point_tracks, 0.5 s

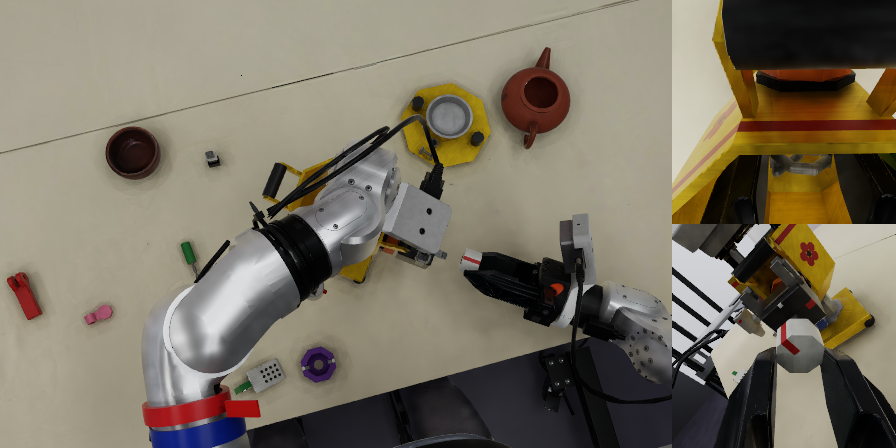R 148 47 748, -94 -31 10, 26 -53 81, 23. L 20 -4 751, 0 21 98, -35 91 -20, 33. Camera 833, 0 -21 -98
0: (586.9, 305.3, 0.736)
1: (474.1, 280.6, 0.730)
2: (478.0, 257.0, 0.765)
10: (358.4, 191.3, 0.634)
11: (346.0, 243.3, 0.746)
12: (363.2, 197.8, 0.757)

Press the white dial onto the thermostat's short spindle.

0: (584.3, 307.2, 0.735)
1: (473.9, 271.8, 0.736)
2: (475.7, 261.3, 0.753)
10: (358.3, 191.2, 0.634)
11: (351.3, 228.9, 0.749)
12: (357.8, 211.7, 0.753)
